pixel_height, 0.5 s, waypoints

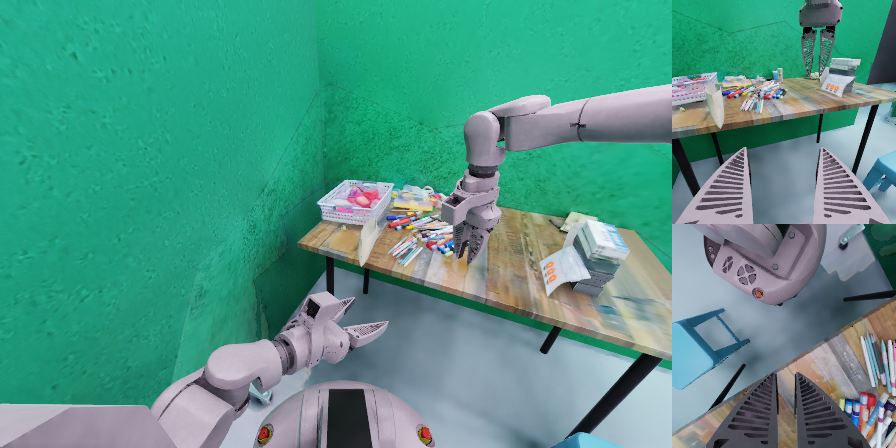R 342 434 578, 12 99 7, -50 0 87, 23. L 72 503 446, 67 34 66, 70 0 -71, 90. Base. Camera 589, 0 50 87, 100 0 0

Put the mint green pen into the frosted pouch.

R465257154500500500499 L366314085500500500500 B522490522
